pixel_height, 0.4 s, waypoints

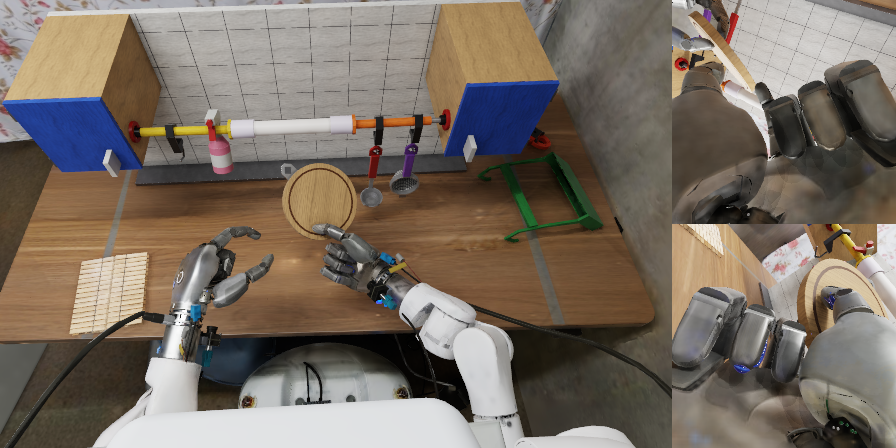R -39 676 408, -87 -40 30, 27 -88 -39, 8, tips -39 -157 235, -39 -173 237, -19 -147 138, 2 -149 134, 22 -156 126. L -130 655 351, 72 44 54, -54 -12 83, 35, tips -74 145 226, -73 191 227, -35 155 128, -17 158 123, 1 165 116. Camera 903, 0 85 52, 100 0 0

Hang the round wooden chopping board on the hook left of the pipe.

R314227227500500500492i500500500r500500500 L268244249473491456502t500500500i500500500r500500500
